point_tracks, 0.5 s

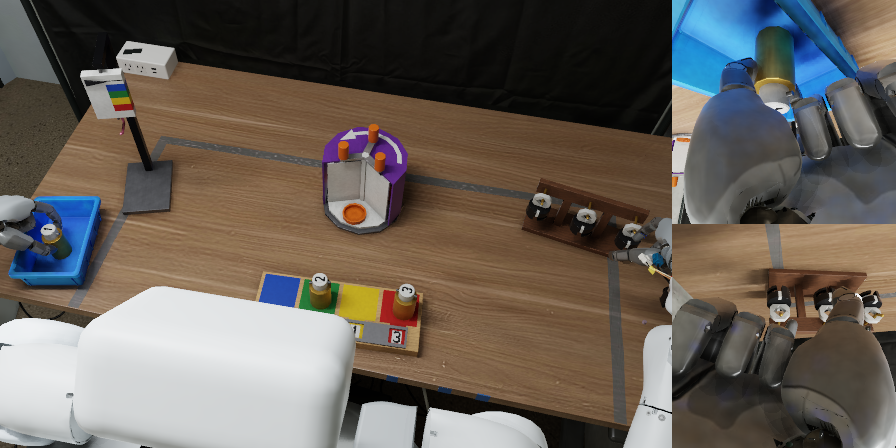R 516 45 1112, -29 18 94, -82 46 -34, 52, tips -26 -125 246, -22 -189 246, -3 -139 141, 17 -141 135, 35 -148 125. L -568 32 1264, 30 54 78, -7 -81 59, 37, tips -62 142 224, -62 192 226, -30 149 127, -9 151 124, 10 157 116. Camera 1093, 0 -58 -81
0: (683.4, 239.3, 0.999)
1: (641.7, 240.1, 1.124)
2: (614.8, 259.7, 1.100)
3: (-0.026, -0.125, 0.246)
4: (-0.022, -0.189, 0.246)
5: (-0.003, -0.139, 0.141)
6: (0.017, -0.141, 0.135)
7: (0.035, -0.148, 0.125)
10: (10.8, 206.0, 1.170)
11: (55.6, 228.2, 1.281)
12: (50.2, 251.7, 1.248)
13: (-0.062, 0.142, 0.224)
14: (-0.062, 0.192, 0.226)
15: (-0.030, 0.149, 0.127)
16: (-0.009, 0.151, 0.124)
17: (0.010, 0.157, 0.116)

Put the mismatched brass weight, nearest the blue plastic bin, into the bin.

0: (683.5, 239.2, 0.999)
1: (642.0, 239.8, 1.124)
2: (614.4, 259.9, 1.099)
3: (-0.026, -0.126, 0.246)
10: (10.3, 207.0, 1.171)
11: (56.0, 225.5, 1.287)
12: (48.8, 256.4, 1.243)
13: (-0.066, 0.134, 0.225)
14: (-0.064, 0.198, 0.226)
